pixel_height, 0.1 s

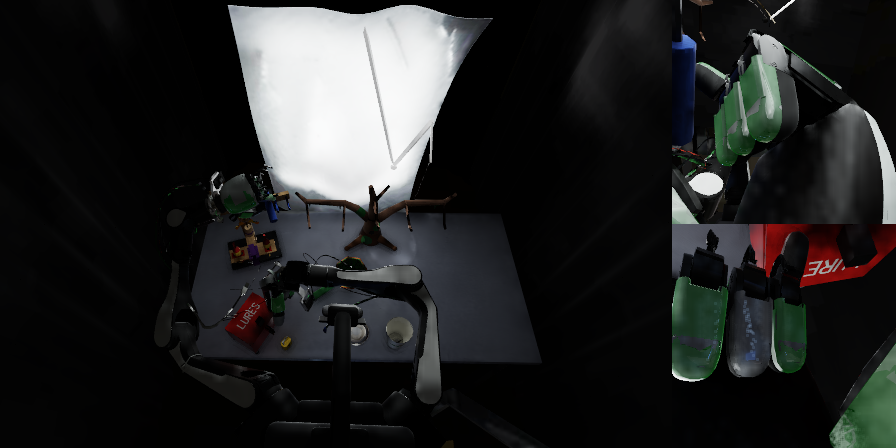R -190 1135 426, -46 56 -69, 41 -56 -72, 69, tips 36 120 70, 41 25 77, 23 75 5, 37 73 -8, 46 76 -27. L -201 889 671, 63 76 17, 74 -65 16, 19, tips 22 -94 80, 22 -48 82, 17 -74 18, 35 -74 8, 51 -73 -3. Camera 1291, 0 83 56, 100 0 0

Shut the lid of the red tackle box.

R277316147498499500506t500499500i500500500 L268202402500500500481t500500500i500500500
